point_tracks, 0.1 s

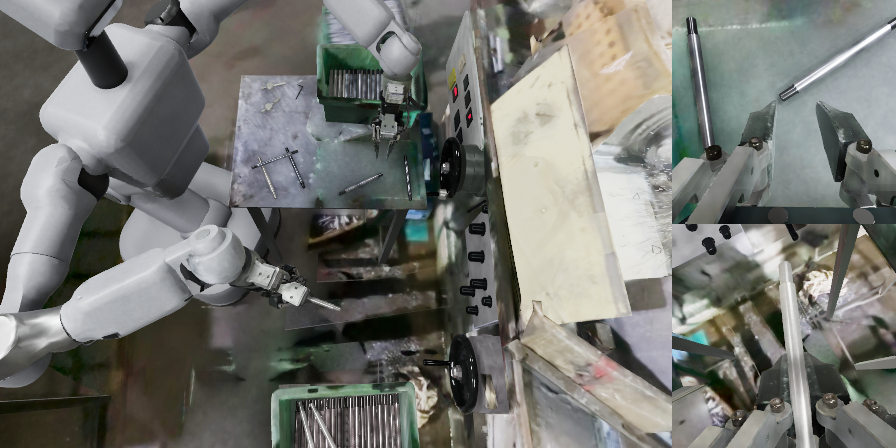R -60 171 918, 50 39 77, -35 91 -23, 12. L 136 -199 1172, -6 72 69, -99 -12 4, 27. Camera 1113, 0 -35 -94
0: (278.1, 283.8, 0.825)
1: (312.4, 291.6, 0.922)
2: (307.3, 304.9, 0.914)
10: (388.5, 119.3, 1.090)
11: (374.2, 155.3, 1.173)
12: (390.2, 157.2, 1.171)

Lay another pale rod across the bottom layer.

0: (270.5, 259.5, 0.858)
1: (303.4, 268.1, 0.957)
2: (301.5, 276.3, 0.952)
10: (405.5, 121.4, 1.089)
11: (392.4, 158.0, 1.172)
12: (408.7, 158.0, 1.172)
